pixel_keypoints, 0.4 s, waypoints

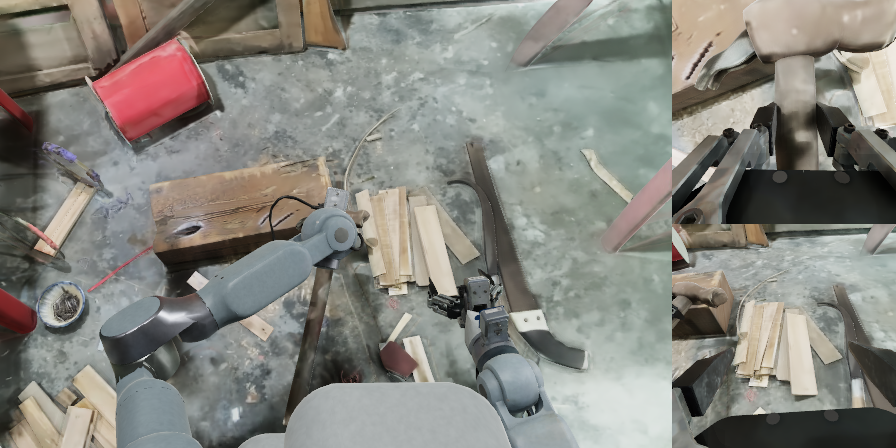R 238 100 1250, -15 -54 83, 98 -16 8, 101. L -15 39 1369, -2 7 100, 98 19 0, 32. Camera 1441, 1 -37 -93

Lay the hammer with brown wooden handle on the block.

L469480513479488511471481512
